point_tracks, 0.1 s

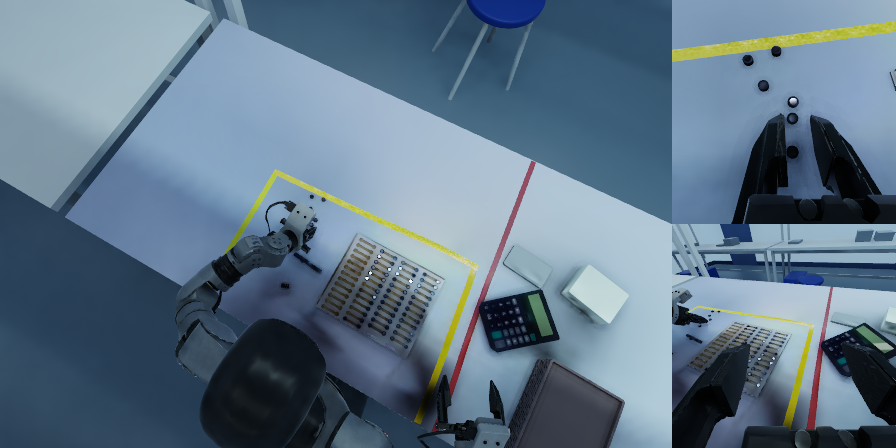R 239 290 712, 9 -85 53, 99 13 3, 80. L -65 5 990, 42 -31 85, 81 55 -19, 21. Camera 964, 0 -30 -95
0: (474.7, 461.8, 0.649)
1: (441.3, 381.4, 0.711)
2: (495.5, 387.7, 0.714)
10: (284.7, 242.9, 0.888)
11: (316.6, 230.7, 0.986)
12: (303.5, 221.5, 0.995)

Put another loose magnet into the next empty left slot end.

10: (284.6, 242.6, 0.893)
11: (316.1, 230.1, 0.991)
12: (302.8, 220.9, 0.999)
